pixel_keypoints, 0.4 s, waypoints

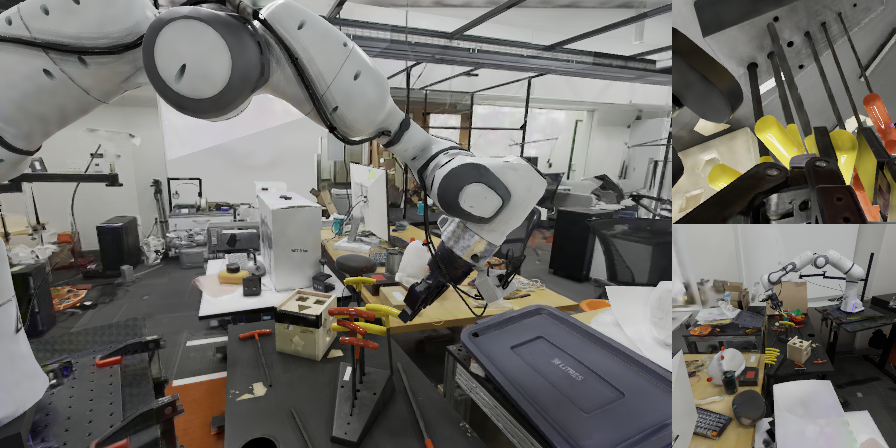R 144 181 650, -48 79 38, -65 -3 -76, 14. Camera 562, 0 -98 -20

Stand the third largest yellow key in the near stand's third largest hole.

R584588580551651541548655555
